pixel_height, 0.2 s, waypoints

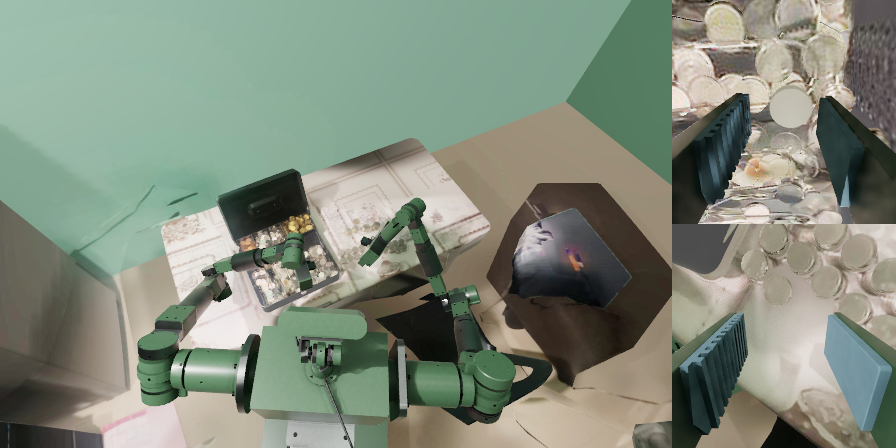R 117 1175 617, -34 94 0, 50 18 85, 43. L -111 1205 548, -1 100 1, 34 1 -94, 39. Camera 1245, 1 84 55, 100 -1 0

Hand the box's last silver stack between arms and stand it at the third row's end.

R365258070500500500501 L302280038500501500499
